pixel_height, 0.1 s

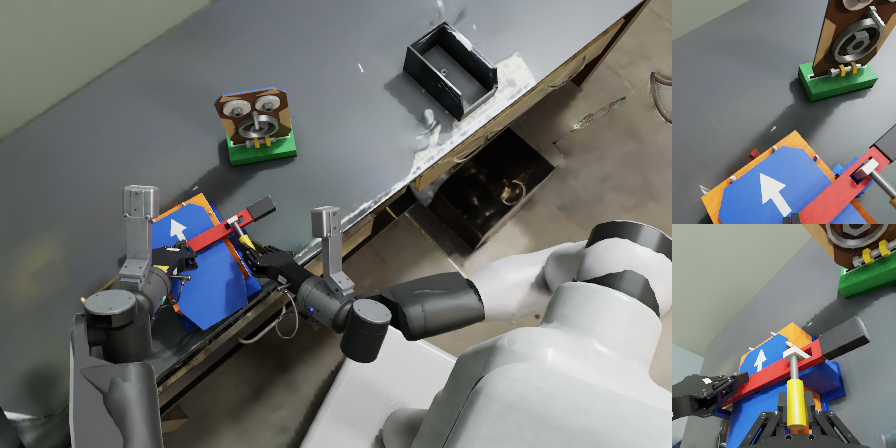R -145 871 248, -74 35 57, 61 71 36, 16. L -267 872 253, 3 78 63, 100 1 -6, 0. Camera 965, 0 95 32, 100 0 0

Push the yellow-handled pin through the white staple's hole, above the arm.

R250246093500500500484 L184249083498500499500
